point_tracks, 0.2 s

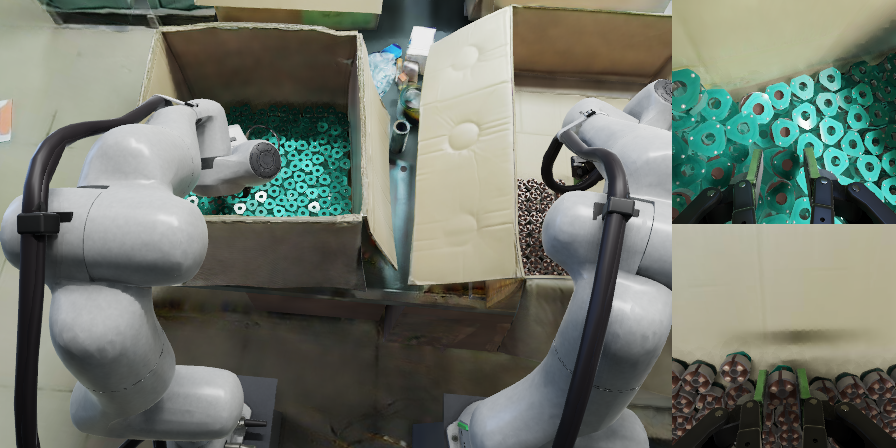R 604 -105 1211, -1 39 92, 100 8 -2, 29. L -297 -127 1223, -49 -2 87, 33 -93 16, 41. Camera 1163, 1 -38 -92
0: (609.9, 155.4, 1.101)
1: (574.3, 179.8, 1.212)
2: (594.5, 181.5, 1.211)
10: (229.9, 168.8, 1.118)
11: (219.6, 161.1, 1.227)
12: (210.5, 183.7, 1.218)

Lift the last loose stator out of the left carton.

0: (610.1, 154.4, 1.102)
1: (580.3, 179.3, 1.213)
2: (588.7, 180.0, 1.212)
10: (229.4, 167.3, 1.119)
11: (219.1, 159.4, 1.228)
12: (210.0, 181.8, 1.219)
